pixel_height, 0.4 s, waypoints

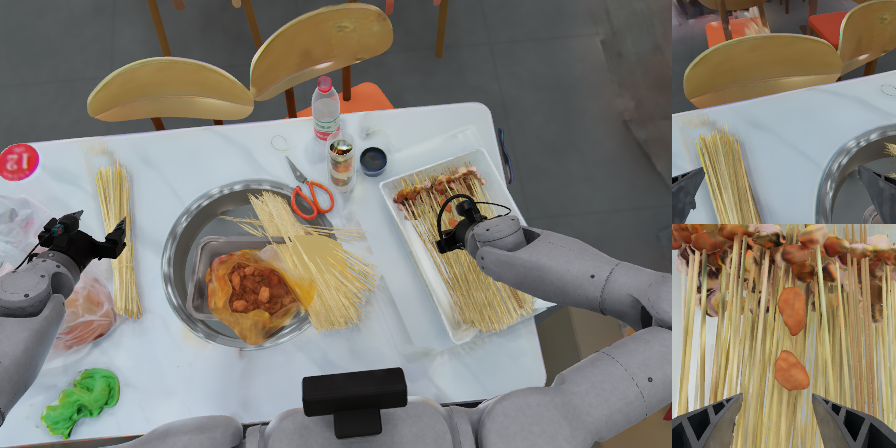R 238 1188 436, -12 87 47, 93 -7 37, 36. L -454 1052 406, 12 58 81, 99 2 -16, 83. Camera 1285, -1 94 35, 100 1 0

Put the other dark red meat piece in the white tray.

R387245114497512505501 L102220233500500500501
